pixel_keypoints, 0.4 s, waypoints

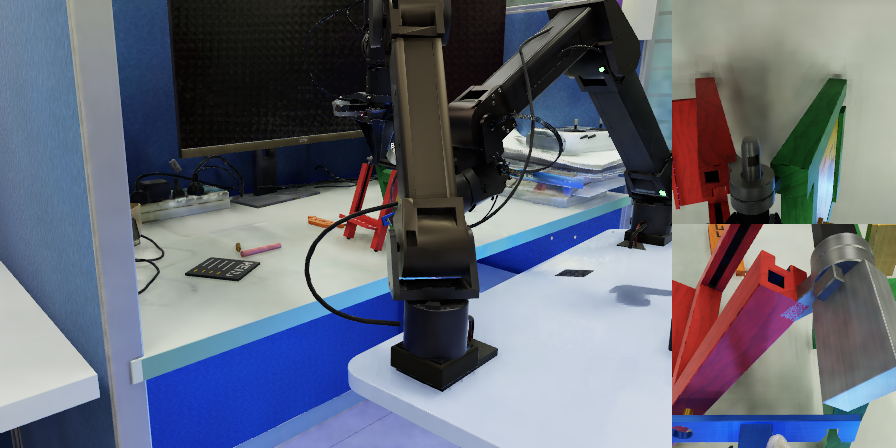R 120 -21 839, -37 21 90, 83 -36 43, 11. L 74 -116 908, -5 95 32, 85 -12 51, 11. Camera 267, 0 -97 -26

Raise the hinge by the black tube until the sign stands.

R619448505570482508579475502 L549287500549396497539397503
